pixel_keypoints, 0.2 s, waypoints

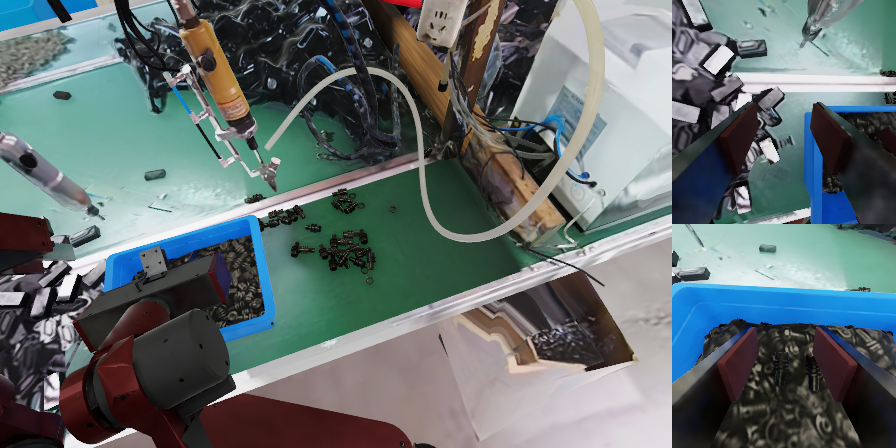R -239 65 546, -21 -24 95, 93 -34 11, 46. L -408 50 509, 14 11 98, 93 -36 -9, 45. Camera 543, -9 -52 -85

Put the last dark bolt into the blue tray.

R317614448319571460360549459 L127549500236539499195565500
